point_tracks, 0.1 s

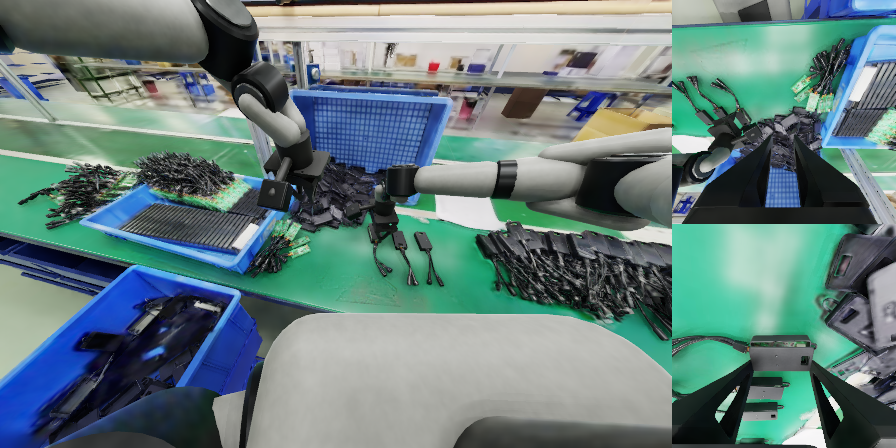R 140 18 614, 2 66 75, -7 -74 66, 67. L -63 -59 397, 4 58 82, -97 -18 18, 26. Base. Camera 482, 0 -70 -72
0: (385.2, 201.7, 0.524)
1: (382.0, 240.0, 0.585)
2: (376.0, 219.7, 0.642)
10: (293.3, 143.6, 0.299)
11: (296.3, 194.5, 0.401)
12: (316.6, 197.9, 0.393)
base: (0.000, 0.000, 0.000)

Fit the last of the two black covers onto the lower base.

0: (385.0, 201.8, 0.524)
1: (382.4, 242.2, 0.580)
2: (375.2, 217.9, 0.649)
10: (293.3, 143.7, 0.299)
11: (296.1, 194.6, 0.401)
12: (316.7, 198.0, 0.393)
